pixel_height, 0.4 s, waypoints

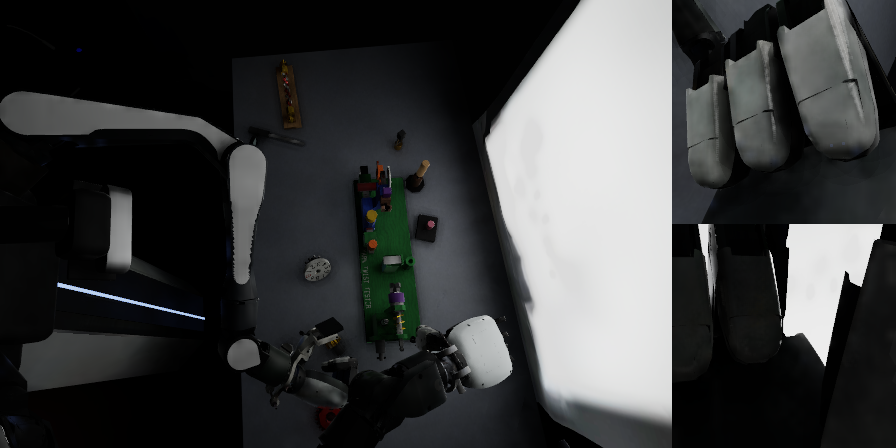R 189 696 20, -7 81 59, -99 1 -13, 39, tips 33 104 70, 35 40 76, 22 72 5, 35 72 -11, 50 70 -24. L 6 827 -9, 5 93 35, 63 24 -74, 60, tips 34 -114 75, 36 -29 77, 19 -71 12, 34 -70 -2, 41 -78 -26. Camera 866, 0 96 29, 100 0 0

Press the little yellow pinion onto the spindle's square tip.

R446331170500500500506t500499500i500500500 L338347027500501500497t500499500i500501500
